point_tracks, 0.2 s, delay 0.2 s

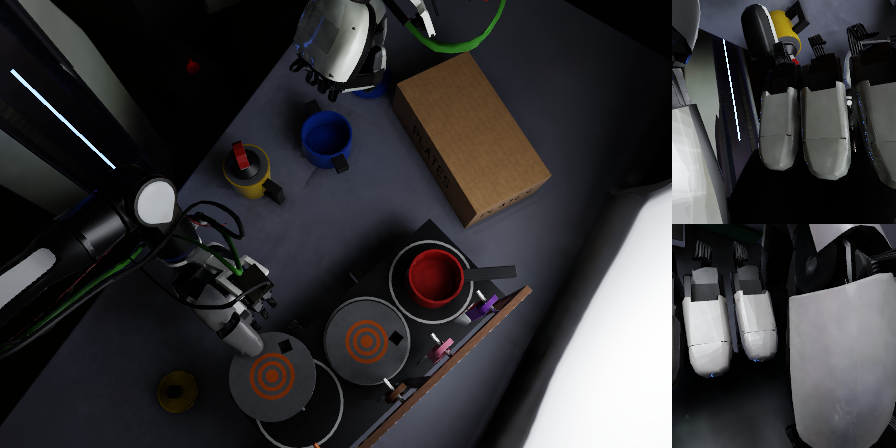R -103 159 698, 13 96 -25, -3 -25 -97, 9, tips 45 89 66, 46 54 70, 22 74 7, 36 73 -8, 46 74 -26. L 33 -215 722, -15 -24 96, -56 82 12, 30, tips 47 -97 66, 47 -40 69, 24 -71 8, 36 -69 -6, 50 -67 -21. Camera 833, 0 -28 -96
0: (246.0, 257.7, 0.729)
1: (256.5, 350.3, 0.712)
2: (252.5, 349.6, 0.684)
3: (0.045, 0.089, 0.066)
4: (0.046, 0.054, 0.070)
5: (0.022, 0.074, 0.007)
6: (0.036, 0.073, -0.008)
7: (0.046, 0.074, -0.026)
10: (382.2, 54.3, 0.606)
11: (350.3, 75.8, 0.725)
12: (372.0, 42.9, 0.719)
13: (0.047, -0.097, 0.066)
14: (0.047, -0.040, 0.069)
15: (0.024, -0.071, 0.008)
16: (0.036, -0.069, -0.006)
17: (0.050, -0.067, -0.021)

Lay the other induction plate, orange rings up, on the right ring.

0: (247.1, 260.8, 0.742)
1: (257.1, 351.8, 0.719)
2: (254.9, 351.0, 0.700)
10: (382.1, 54.4, 0.606)
11: (349.0, 77.8, 0.725)
12: (373.2, 41.1, 0.718)
